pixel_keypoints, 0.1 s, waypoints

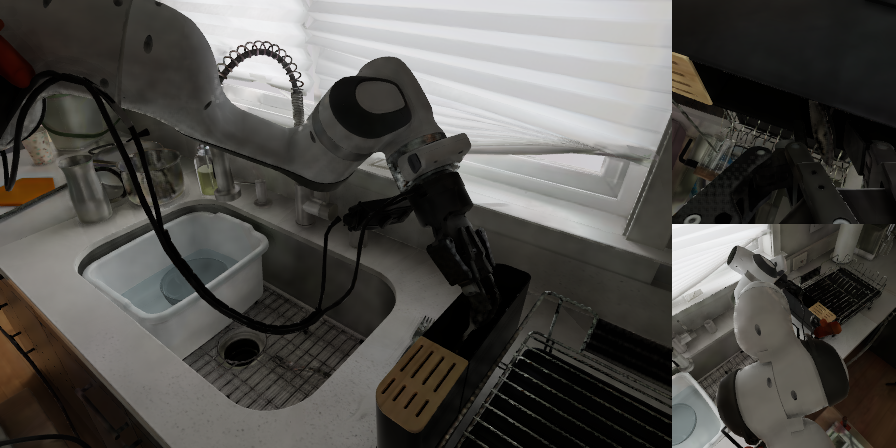R 190 96 530, 37 91 -19, 63 -9 77, 30. Camera 563, -2 -85 -52

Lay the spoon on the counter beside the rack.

R608487500646617521651611478
